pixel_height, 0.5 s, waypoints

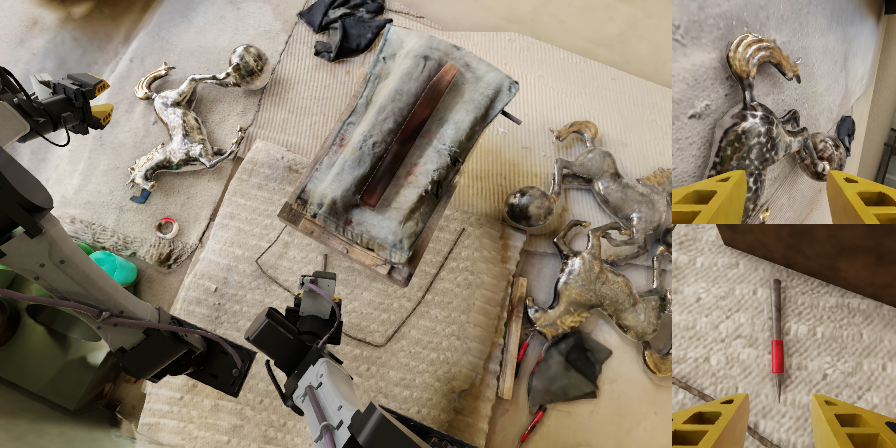R -32 721 39, 9 80 60, 99 -2 -13, 31. L -487 656 453, 32 60 73, 25 -80 55, 40. Camera 782, 0 97 26, 100 0 0

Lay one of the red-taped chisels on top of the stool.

R322284007500497501499 L105097127500500500501
